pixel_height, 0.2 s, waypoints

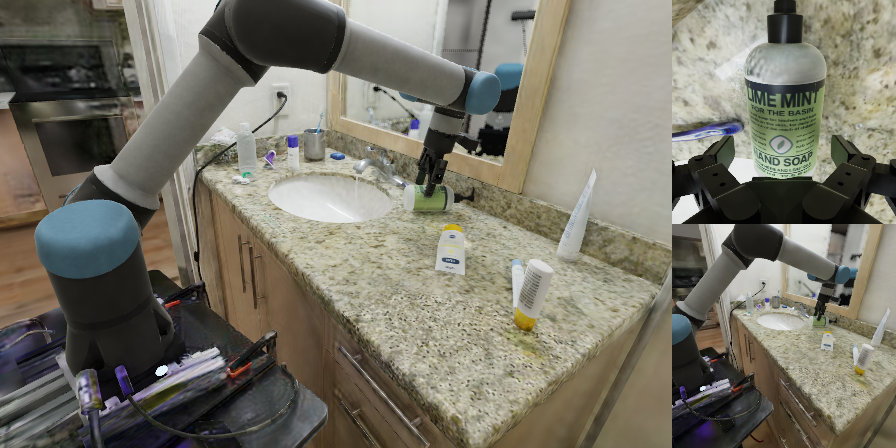R 237 346 912, -21 98 -1, 3 -1 -100, 85. Camera 407, 1 45 89, 100 -2 0

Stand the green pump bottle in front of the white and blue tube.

R424196040500500504501
